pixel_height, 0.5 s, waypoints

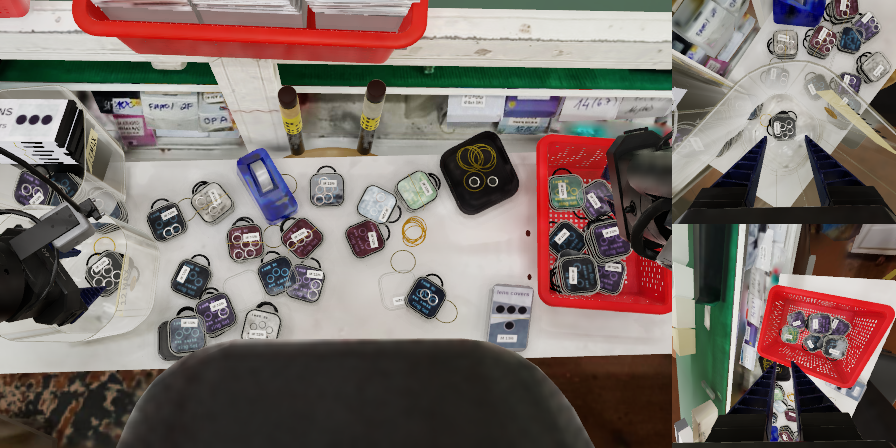R 323 715 185, 15 93 33, 22 30 -93, 23. L -316 795 96, 29 93 22, 62 -1 -78, 57. Camera 887, 0 98 19, 100 0 0

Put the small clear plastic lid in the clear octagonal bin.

R610187172500500500501 L046254214501501500499
